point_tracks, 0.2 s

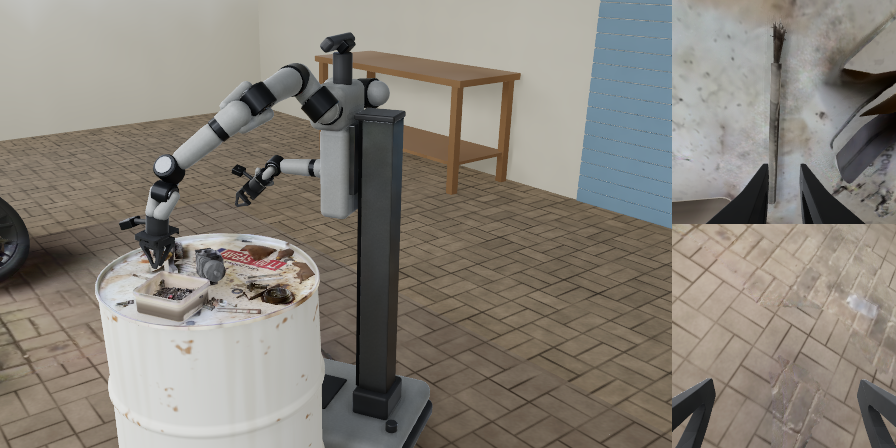R -364 -101 2843, -59 48 65, 40 -53 75, 89. L -466 102 1884, -10 92 39, 44 -31 84, 18. Base. Camera 794, 0 -94 -34
0: (259.2, 182.5, 2.765)
1: (236.5, 205.5, 2.802)
2: (250.2, 191.6, 2.884)
10: (157.4, 220.9, 1.837)
11: (161.8, 260.5, 1.900)
12: (152.2, 265.8, 1.867)
base: (0.000, 0.000, 0.000)

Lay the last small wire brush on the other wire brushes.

0: (259.2, 182.5, 2.765)
1: (236.5, 205.4, 2.802)
2: (250.1, 191.6, 2.884)
10: (156.7, 222.7, 1.835)
11: (161.5, 262.1, 1.899)
12: (151.4, 267.6, 1.866)
base: (0.000, 0.000, -0.002)
